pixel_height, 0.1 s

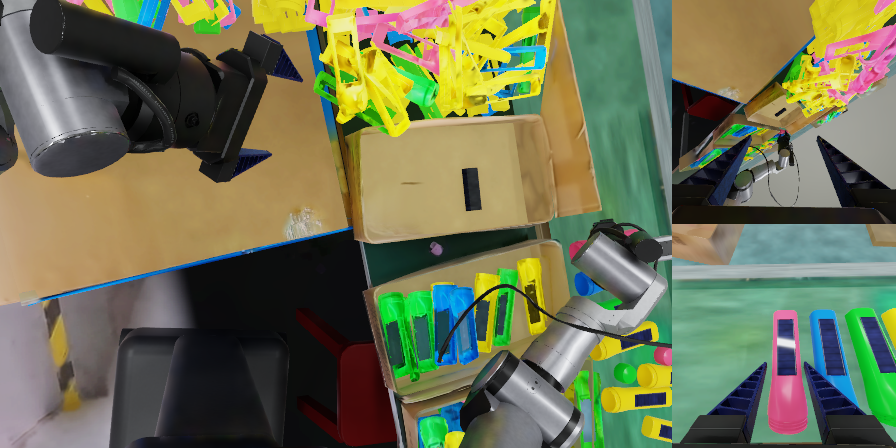R 800 822 -31, 69 71 14, 20 -1 -98, 56. L 90 590 141, 66 74 14, 31 -44 84, 98. Camera 853, 27 96 2, 96 -27 0

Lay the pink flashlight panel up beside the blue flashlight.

R605247031501500500501 L279116263500500500501
